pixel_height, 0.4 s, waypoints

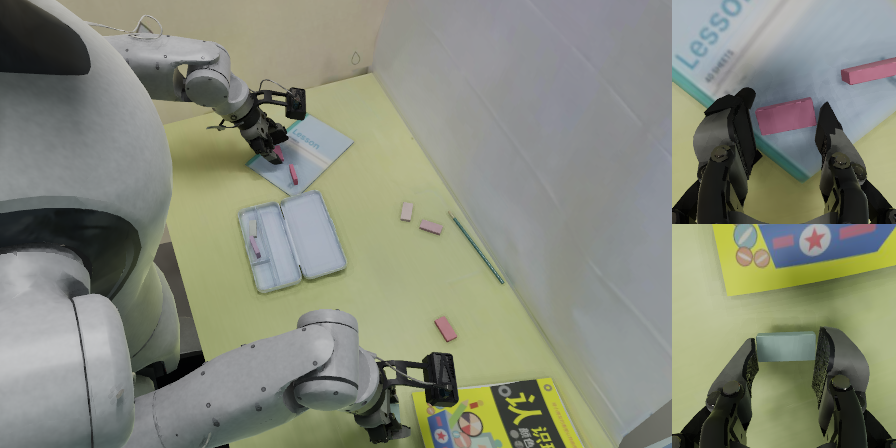R 91 815 207, 41 91 -3, 1 -4 -100, 42. L -127 835 775, 42 91 7, 7 5 -100, 42. Camera 859, 0 82 57, 100 0 0

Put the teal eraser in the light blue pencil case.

R396416054500500499486 L277153018500500500486
